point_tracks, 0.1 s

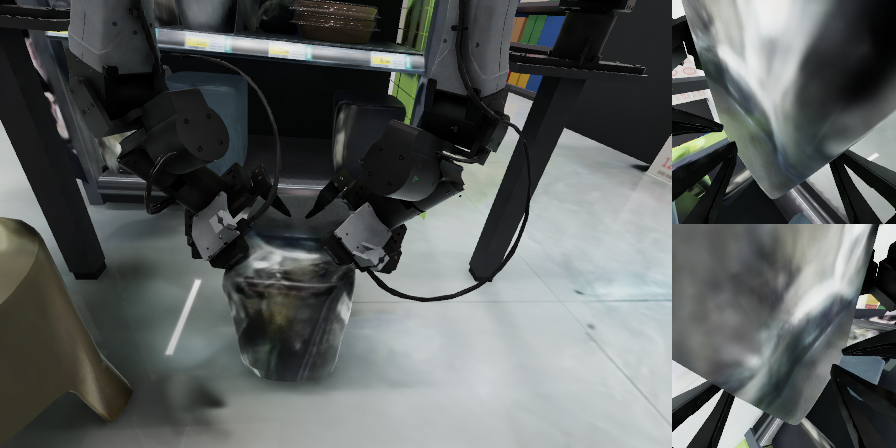R -1 21 484, -68 43 59, -63 -75 -18, 98. L -113 11 482, 55 51 66, -75 65 13, 96. Camera 385, 9 -84 -53
0: (399.6, 199.8, 0.413)
1: (359.9, 267.2, 0.495)
2: (309.8, 208.2, 0.474)
10: (190.9, 182.7, 0.403)
11: (231.6, 256.1, 0.489)
12: (288.3, 205.5, 0.474)

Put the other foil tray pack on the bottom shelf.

0: (397.3, 196.7, 0.410)
1: (357.0, 265.4, 0.491)
2: (306.7, 205.0, 0.470)
10: (194.6, 179.9, 0.400)
11: (237.4, 254.2, 0.486)
12: (293.0, 200.9, 0.471)
